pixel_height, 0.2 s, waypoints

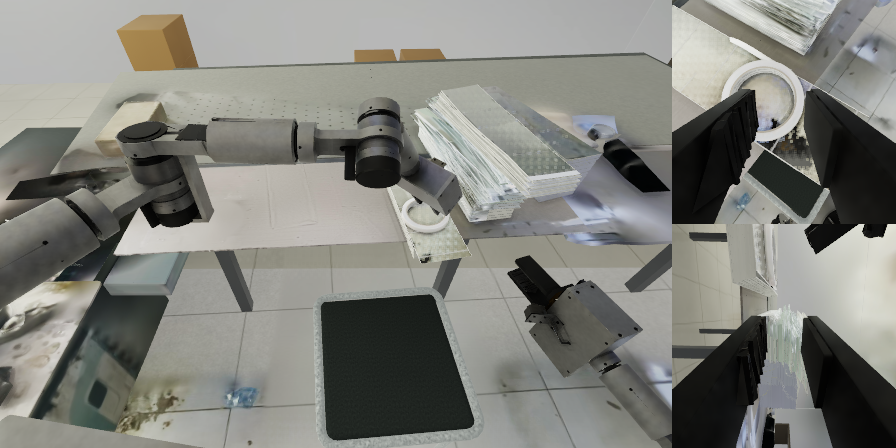R 328 476 339, -30 0 95, -1 -100 0, 26. L 179 426 471, 45 81 38, 65 0 -76, 32. Base. Head 8 46. Camera 549, -1 72 69, 100 2 0

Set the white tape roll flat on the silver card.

R523270073500500500499 L426200127500500500499
